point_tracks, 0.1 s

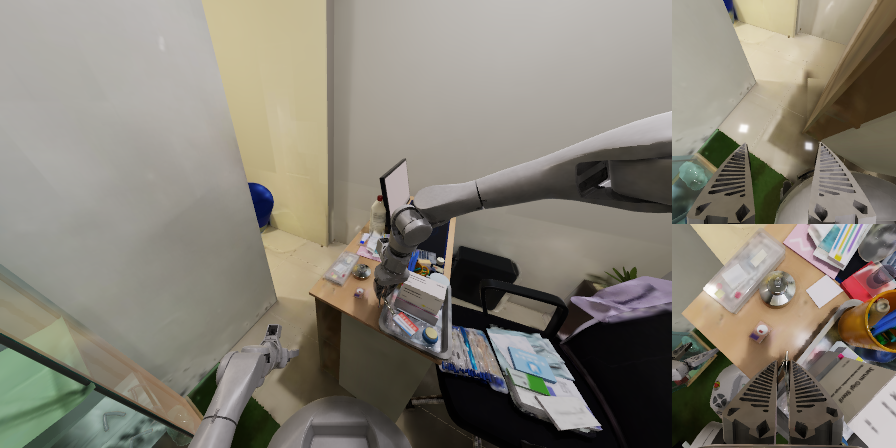R 165 253 678, -5 76 65, 98 -10 18, 20. L -220 524 772, -2 50 87, 100 2 1, 119. Base. Camera 642, 1 -84 -54
0: (389.4, 274.7, 0.600)
1: (376.5, 295.1, 0.674)
2: (386.9, 293.3, 0.682)
10: (274.6, 354.9, 0.667)
11: (299.3, 351.9, 0.773)
12: (265.3, 351.5, 0.771)
base: (0.000, 0.000, 0.000)

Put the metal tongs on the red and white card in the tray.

0: (390.6, 276.6, 0.592)
1: (378.1, 297.5, 0.664)
2: (386.3, 294.7, 0.674)
10: (274.6, 354.9, 0.667)
11: (299.3, 351.9, 0.772)
12: (265.3, 351.5, 0.771)
